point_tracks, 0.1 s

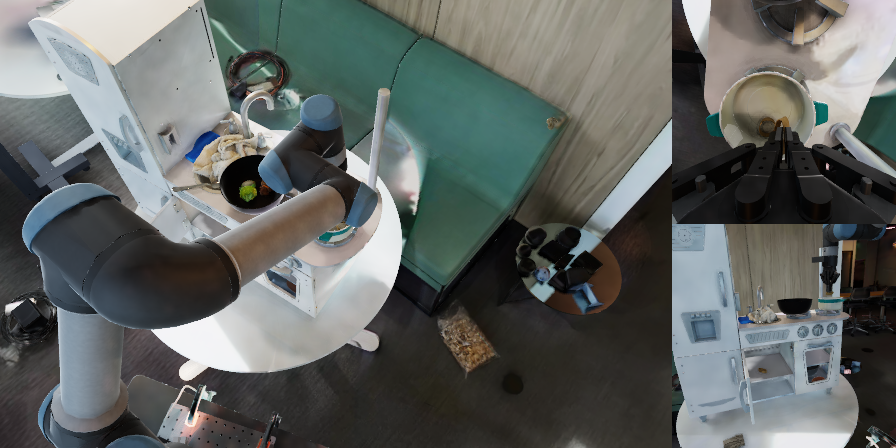R -2 -71 1159, 9 48 87, 34 -84 42, 2. Camera 1535, 0 -52 -85
0: (330.2, 164.6, 1.055)
1: (333.7, 198.0, 1.155)
2: (337.0, 190.3, 1.164)

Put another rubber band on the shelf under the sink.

0: (310.0, 166.3, 1.048)
1: (316.1, 196.3, 1.152)
2: (319.9, 189.4, 1.159)
